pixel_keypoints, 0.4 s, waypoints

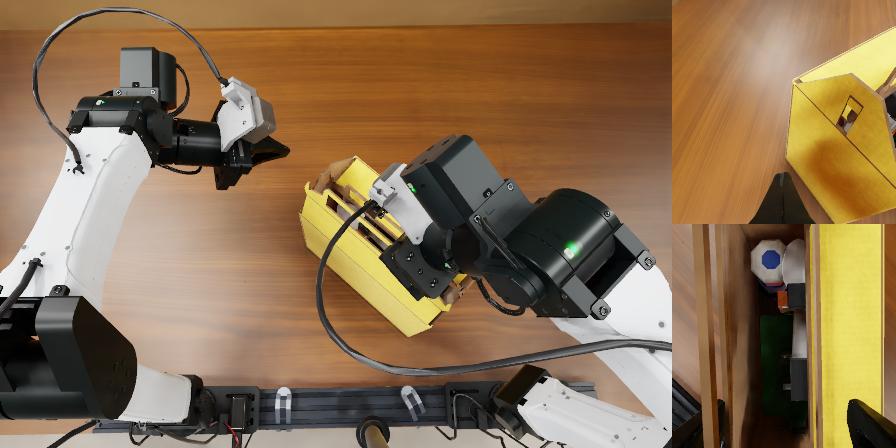R 90 26 549, -26 5 96, 70 -68 23, 61. L -80 -103 628, 85 0 53, 21 92 -33, 0. Camera 791, 0 -31 -95

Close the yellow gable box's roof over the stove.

R627522543561552537591502530
